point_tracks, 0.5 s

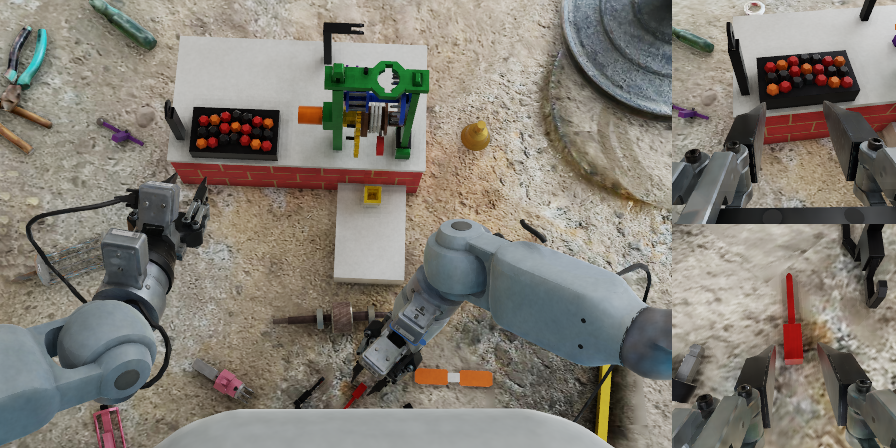R 41 246 1159, -41 68 61, -77 -61 16, 29. L -194 -57 1001, 13 -63 77, 99 14 -6, 38. Camera 1201, 0 -26 -97
0: (398.7, 339.1, 1.085)
1: (375.2, 395.3, 1.155)
2: (350.3, 374.5, 1.163)
10: (161.1, 239.2, 0.909)
11: (211.0, 183.9, 0.999)
12: (167.8, 178.1, 1.003)

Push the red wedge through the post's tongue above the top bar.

0: (396.0, 343.1, 1.090)
1: (371.7, 398.0, 1.160)
2: (349.2, 379.2, 1.167)
10: (161.1, 239.1, 0.909)
11: (211.4, 183.8, 0.999)
12: (167.3, 177.9, 1.003)
